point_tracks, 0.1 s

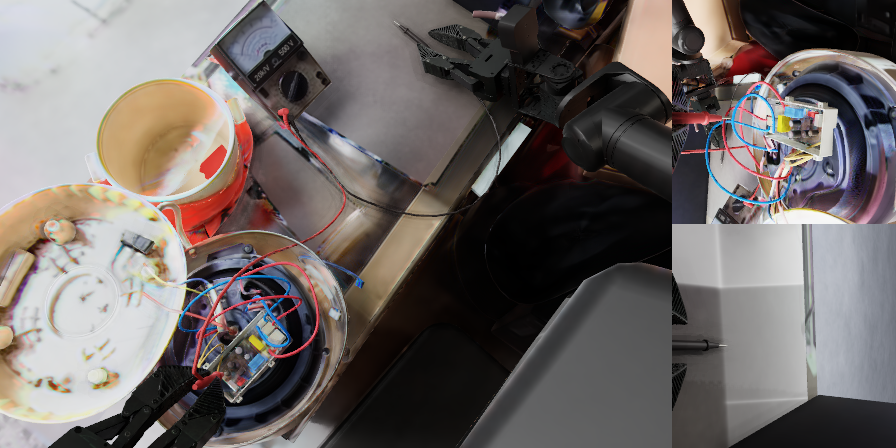R 152 -302 1015, -67 -47 57, 67 -71 21, 29. L -115 140 548, 42 -38 82, -83 -52 18, 8. Camera 907, 0 -29 -96
0: (486.1, 65.8, 0.947)
1: (418.1, 52.0, 1.010)
2: (436.9, 33.0, 1.020)
10: (111.1, 476.8, 0.449)
11: (195.1, 371.3, 0.551)
12: (220.2, 389.3, 0.546)

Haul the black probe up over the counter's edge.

0: (482.8, 64.6, 0.952)
1: (415.4, 50.6, 1.016)
2: (434.0, 32.1, 1.026)
10: (111.0, 476.8, 0.449)
11: (198.8, 374.0, 0.550)
12: (216.4, 386.7, 0.546)
